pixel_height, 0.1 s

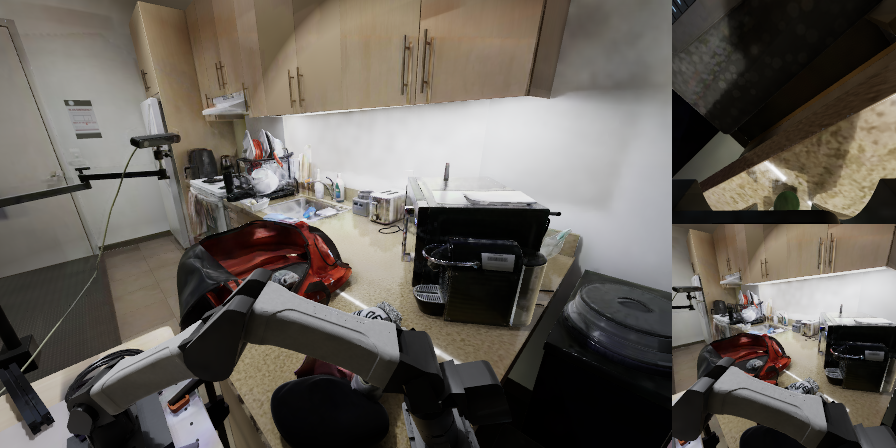R 166 510 336, 32 93 19, -95 31 6, 47. Camera 689, -1 35 94, 100 4 0

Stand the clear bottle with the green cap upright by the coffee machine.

R437419178500500500501
